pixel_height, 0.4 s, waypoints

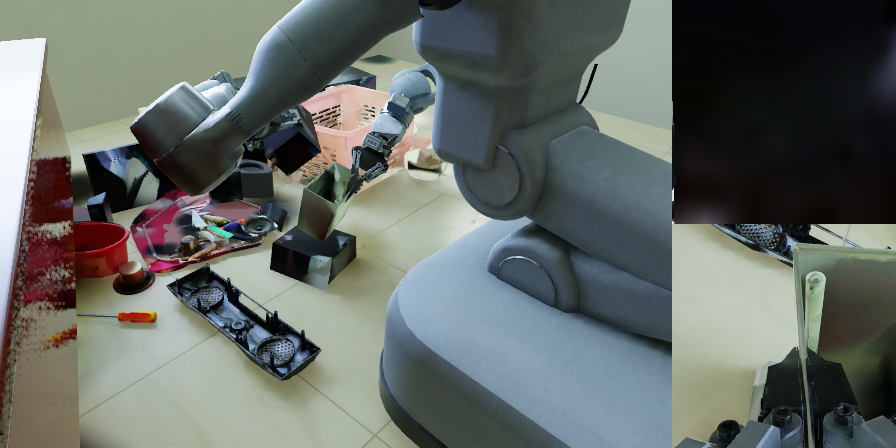R 22 569 1019, -51 62 -60, -86 -36 37, 3. L -116 475 1148, 36 51 78, 84 -53 -4, 95. Camera 780, 0 53 85, 100 0 0

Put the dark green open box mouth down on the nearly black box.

R384194232530479544497 L291155260488536531459
